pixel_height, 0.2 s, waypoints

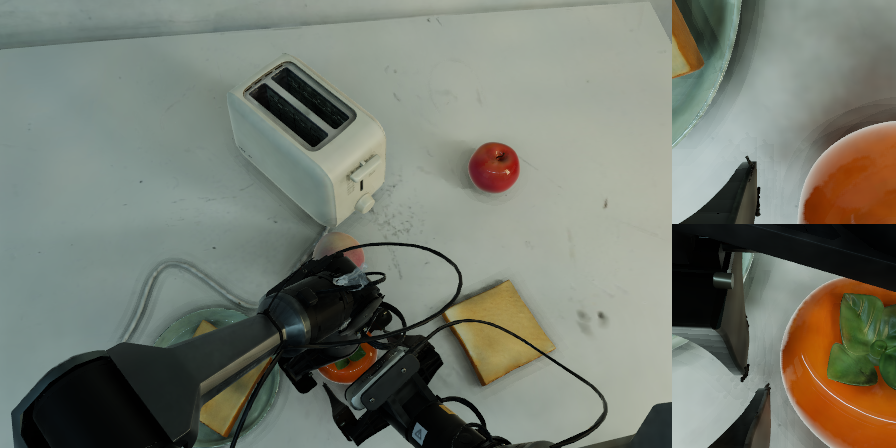R 34 724 160, -52 57 63, 75 -3 66, 99. L -2 737 182, -3 100 -2, 77 4 64, 99. Camera 767, 0 89 45, 100 0 0

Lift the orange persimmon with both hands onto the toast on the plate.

R358363043498501502495 L338344040502500496495
